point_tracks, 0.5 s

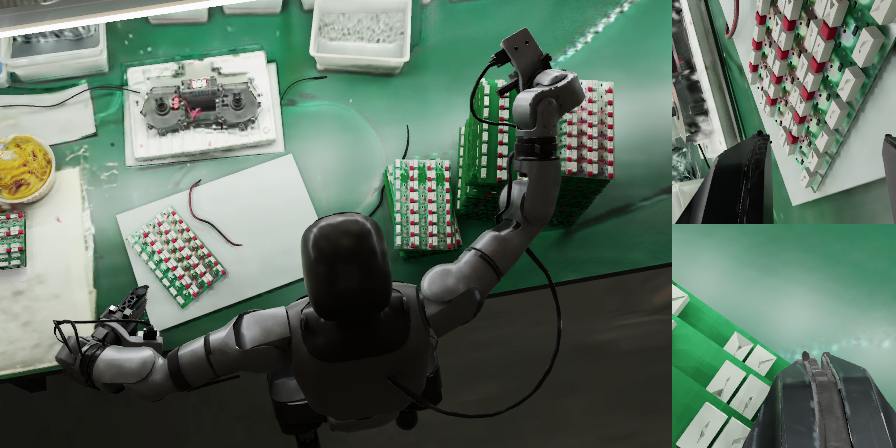R 301 -249 1413, -21 -30 93, 86 -51 3, 0. L -343 129 1488, 39 -59 71, -20 69 69, 30. Camera 1504, 0 -34 -94
0: (545.2, 87.0, 1.302)
1: (508.9, 79.7, 1.413)
2: (519.0, 73.7, 1.414)
10: (103.5, 342.9, 1.404)
11: (142.6, 305.3, 1.506)
12: (143.9, 287.4, 1.471)

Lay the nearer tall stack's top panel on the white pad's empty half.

0: (546.5, 116.5, 1.286)
1: (508.9, 106.6, 1.397)
2: (519.3, 100.9, 1.398)
10: (102.8, 342.4, 1.399)
11: (142.2, 304.2, 1.501)
12: (143.3, 286.5, 1.466)
